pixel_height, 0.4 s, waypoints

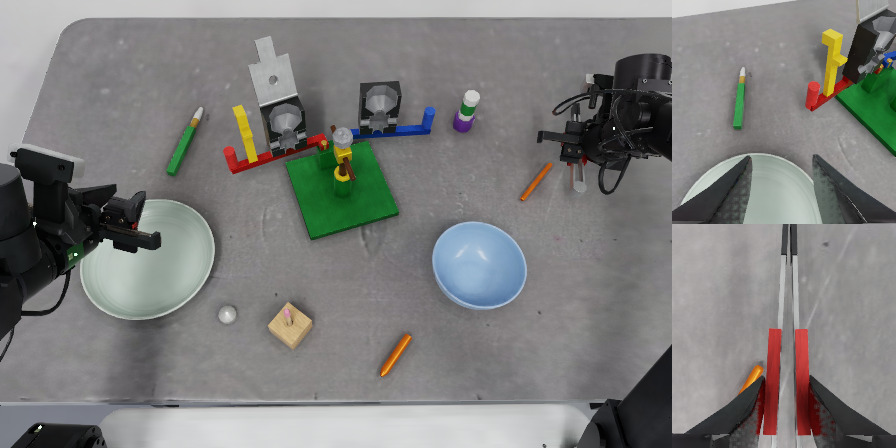R 392 651 468, 8 89 45, 98 0 -19, 24. L -243 495 294, 21 57 79, 97 0 -26, 33. Camera 713, 0 89 46, 100 0 0

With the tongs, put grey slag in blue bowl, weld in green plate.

R507155113499445499476 L125196218500500500501
